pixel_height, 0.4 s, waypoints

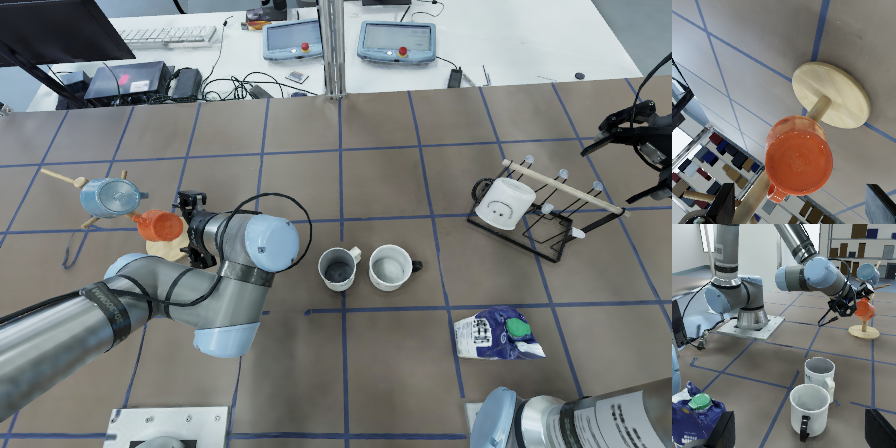R 376 364 234, -88 33 -34, -36 -1 93, 87. L -348 517 235, -80 51 32, 4 58 -81, 87. Camera 697, -4 91 41, 100 5 0

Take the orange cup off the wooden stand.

R605175333500500500501 L165227135500496499501
